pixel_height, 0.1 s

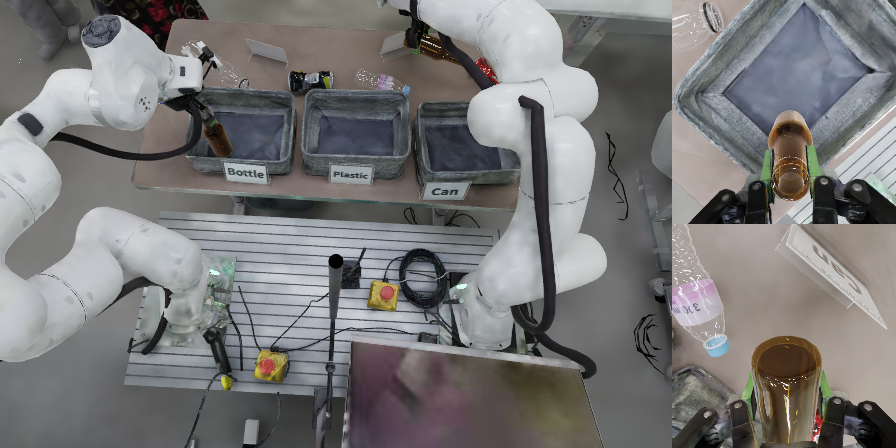R 250 889 854, 18 98 -9, 47 0 88, 54. L -311 834 569, 18 96 19, 73 -1 -68, 30. Camera 1004, 1 94 33, 100 -1 0

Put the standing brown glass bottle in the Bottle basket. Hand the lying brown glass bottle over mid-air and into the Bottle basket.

R420045115500500500460 L206118166500500501526
